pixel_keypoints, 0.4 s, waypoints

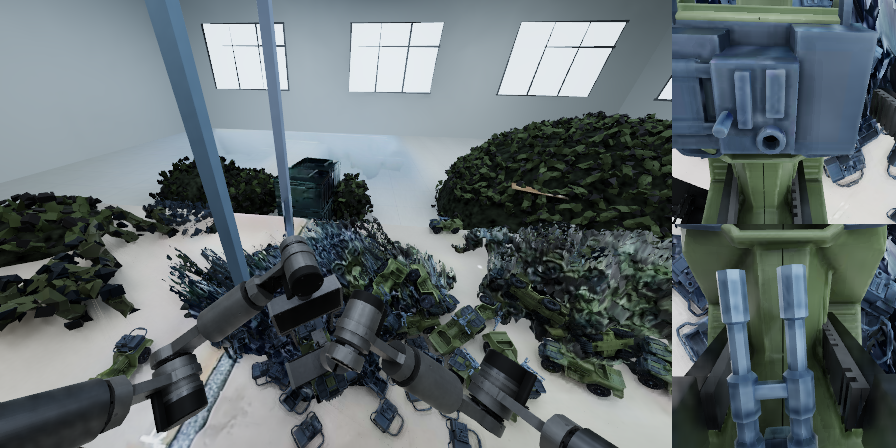R -39 331 574, -17 49 86, 91 -26 33, 31. L -58 288 603, 6 79 61, 91 -30 30, 92. Base. Camera 787, 1 -85 -53

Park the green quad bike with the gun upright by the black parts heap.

R491697500481699509488694491 L474637516496662510461688512 B500500500
